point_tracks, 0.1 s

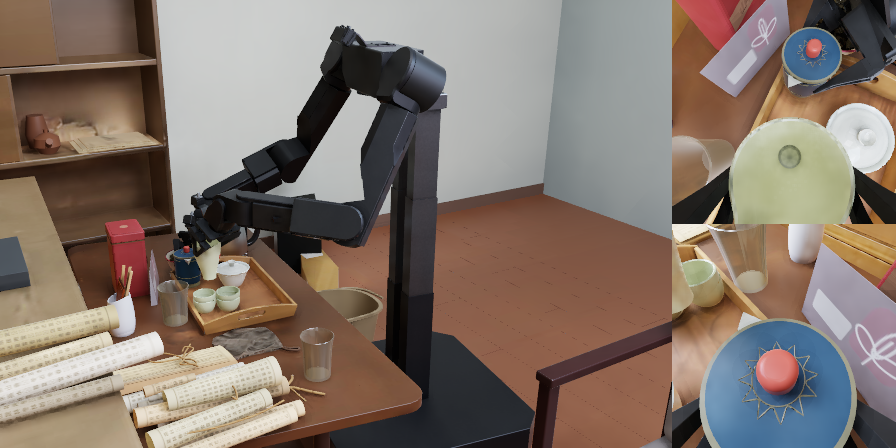R -410 114 1947, -20 80 -56, -97 -8 23, 69. L -332 62 1813, -42 66 62, 63 -27 72, 73. Base. Camera 838, 0 -94 -34
0: (202.1, 230.0, 2.014)
1: (203.7, 266.4, 1.936)
2: (174.1, 263.3, 1.957)
10: (222.6, 216.9, 1.738)
11: (221.4, 242.6, 1.846)
12: (193.8, 253.4, 1.779)
base: (0.000, 0.000, 0.000)

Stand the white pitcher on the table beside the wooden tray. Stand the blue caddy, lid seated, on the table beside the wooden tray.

0: (203.1, 226.4, 2.018)
1: (202.4, 262.4, 1.943)
2: (177.6, 260.0, 1.961)
10: (232.7, 212.3, 1.734)
11: (229.0, 239.2, 1.837)
12: (205.9, 248.3, 1.780)
